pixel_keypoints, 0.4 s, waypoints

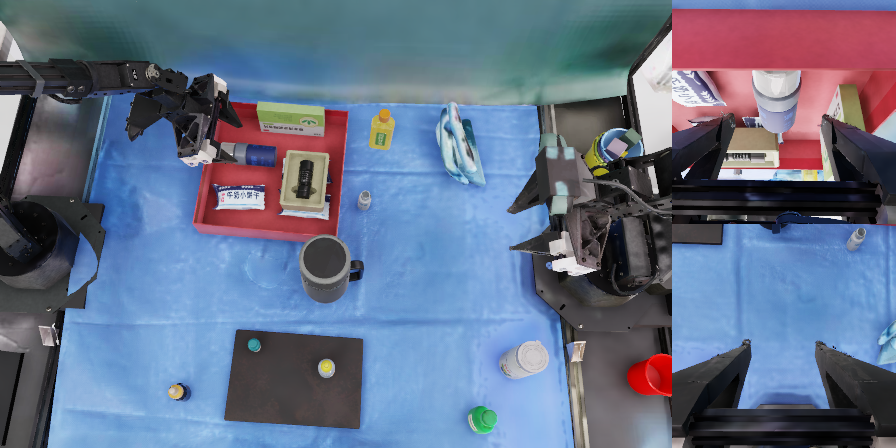R 241 5 747, -57 27 77, 2 -94 34, 46. L -182 -146 990, 49 34 80, 9 -94 34, 64. Camera 942, 1 -35 -94

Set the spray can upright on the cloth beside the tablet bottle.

R764465500682539501678473499 L358335518408352517401418516
